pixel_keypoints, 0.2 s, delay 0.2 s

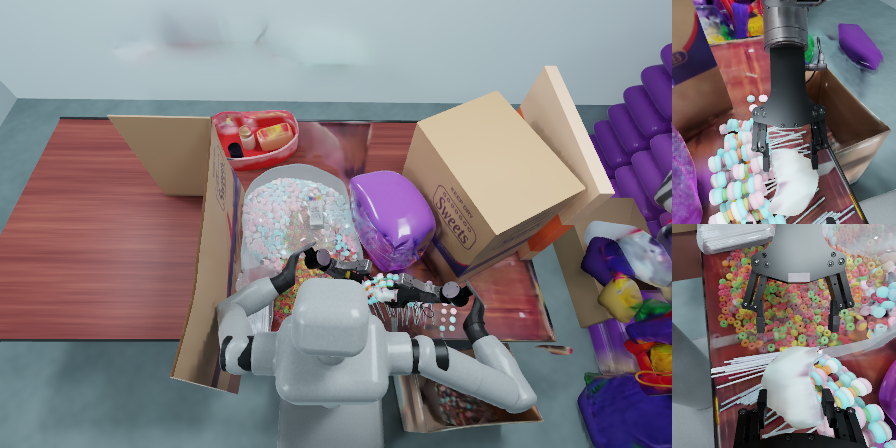R 204 269 1328, -75 14 64, 25 -85 47, 52. L 121 240 1331, 74 48 48, -24 85 -48, 71. Camera 1467, 2 -48 -87

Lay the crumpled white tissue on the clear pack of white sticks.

R582606500552617503556596497 L519584504539620504543587504
